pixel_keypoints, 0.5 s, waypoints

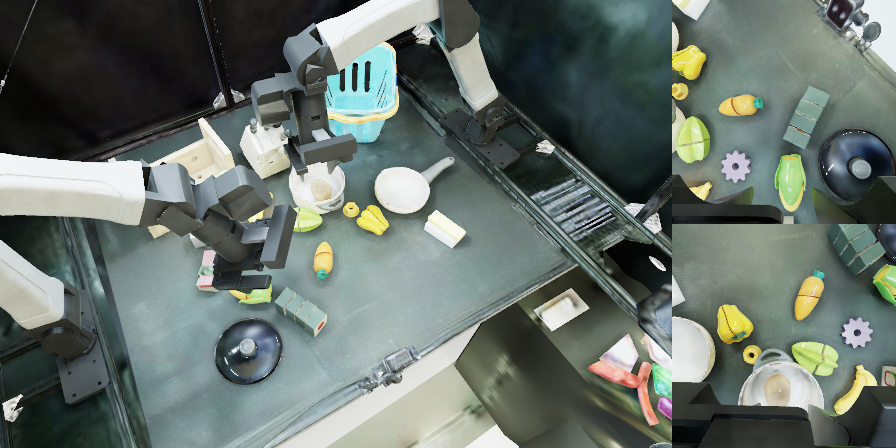R -42 -103 912, 11 80 59, -94 28 -20, 55. L -148 82 788, 43 50 75, -16 86 -48, 66. Camera 781, 0 -57 -82

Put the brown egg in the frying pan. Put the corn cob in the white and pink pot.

R469375557502439551466458560 L385545559408631551421564560
